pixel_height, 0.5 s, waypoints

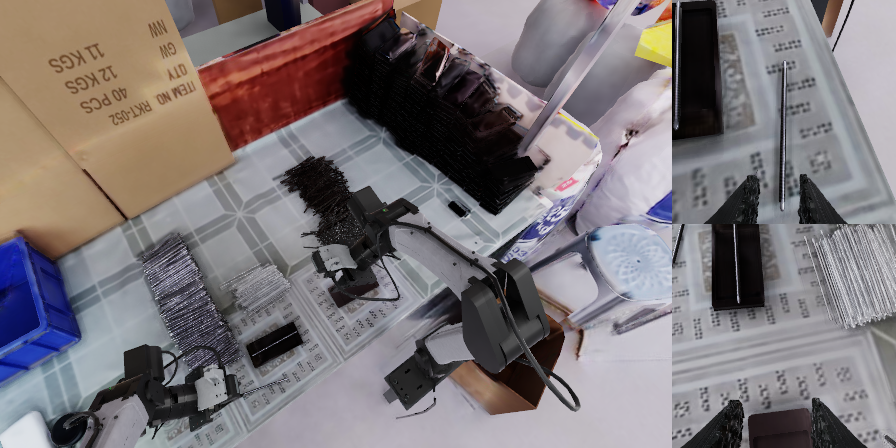R -8 742 294, -61 75 -26, -39 1 92, 36. L -208 810 81, 68 70 22, 32 -2 -95, 22. Camera 861, 0 86 51, 100 0 0

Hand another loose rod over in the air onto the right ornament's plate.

R332282119501499500499 L237394046503500494501
